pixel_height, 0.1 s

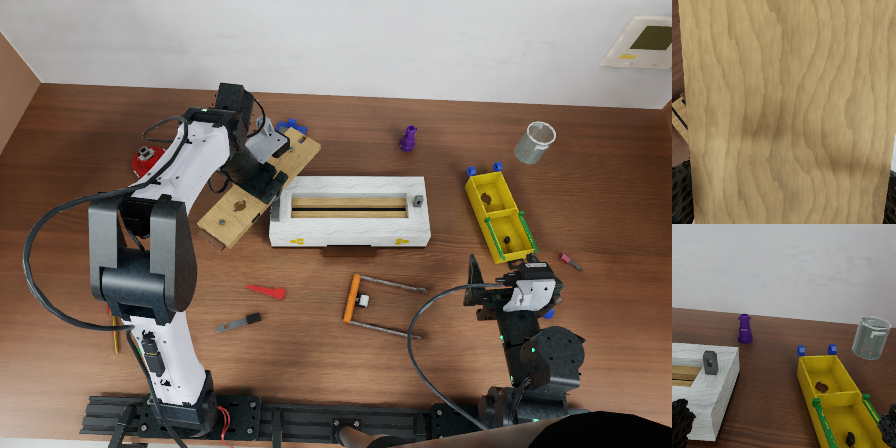R 286 651 262, -3 8 100, 100 -7 3, 89. L -135 739 461, 17 96 20, 81 -2 -58, 80. Camera 836, 2 89 45, 100 -2 0

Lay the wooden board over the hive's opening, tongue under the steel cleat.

R502262186 L281181119504523493458
